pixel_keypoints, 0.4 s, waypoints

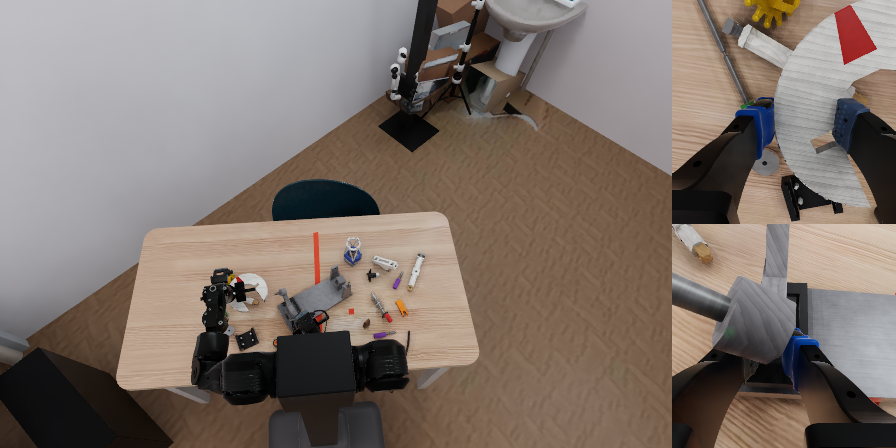R -128 308 1314, -51 -41 76, 82 -49 29, 16. L -336 231 1308, -4 21 98, 98 -17 8, 39. Camera 1334, -1 -51 -86

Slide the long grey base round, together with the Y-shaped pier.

R481675498460646499466640495 L389603500400605499395606501
